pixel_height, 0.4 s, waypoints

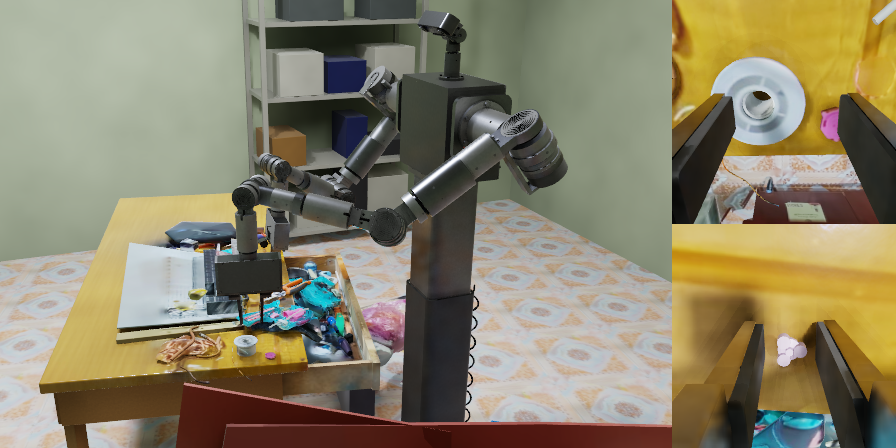R -188 841 1949, -9 100 -2, -26 0 97, 19. L -200 770 1462, 1 100 0, 99 -1 15, 40. Camera 855, 0 34 94, 100 0 0

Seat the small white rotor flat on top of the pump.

R275264014500500500490 L251318086499500501501
